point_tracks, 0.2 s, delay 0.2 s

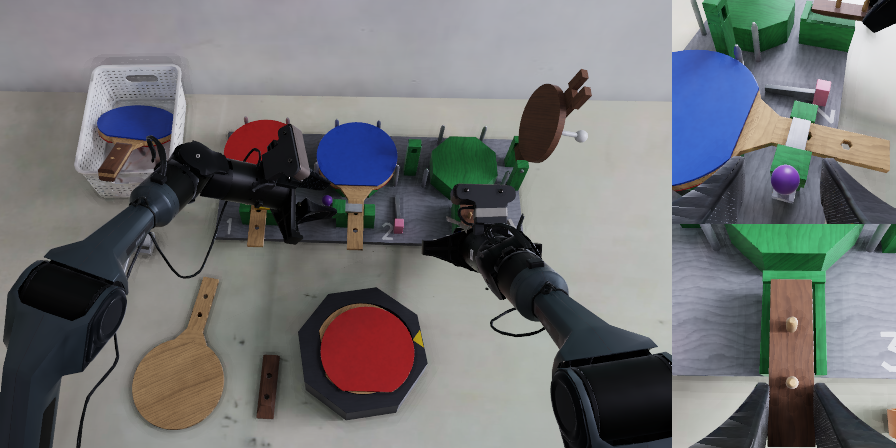R 203 27 985, 0 -9 100, 100 3 0, 23. L -19 -39 990, 79 13 60, 19 87 -45, 44. Camera 946, 0 -46 -89
0: (490.3, 252.8, 0.866)
1: (457.1, 241.8, 0.985)
2: (485.9, 242.7, 0.986)
10: (254.1, 184.4, 0.918)
11: (327.1, 216.5, 0.975)
12: (319.2, 179.8, 1.004)

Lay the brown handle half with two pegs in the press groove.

0: (488.9, 254.4, 0.877)
1: (464.0, 243.2, 0.996)
2: (477.3, 243.6, 0.996)
10: (253.9, 184.5, 0.918)
11: (327.1, 216.9, 0.975)
12: (319.0, 179.5, 1.005)
